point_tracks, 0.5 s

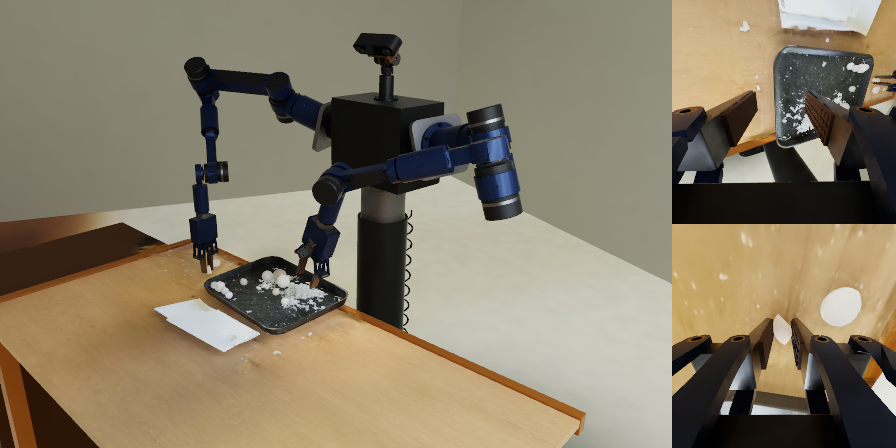R -436 146 1999, 1 94 35, 62 -27 73, 19. L -75 140 1551, -26 76 59, -62 -60 51, 49. Base. Camera 846, 0 -94 -34
0: (204.2, 234.1, 1.958)
1: (202.6, 269.1, 1.985)
2: (211.6, 265.3, 2.014)
10: (318.5, 243.0, 1.481)
11: (299.6, 268.8, 1.569)
12: (315.1, 285.7, 1.534)
base: (0.000, 0.000, 0.000)

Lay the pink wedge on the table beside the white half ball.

0: (204.1, 234.2, 1.958)
1: (200.7, 269.8, 1.980)
2: (212.7, 264.9, 2.018)
10: (318.5, 243.0, 1.481)
11: (299.4, 268.6, 1.569)
12: (315.1, 285.9, 1.533)
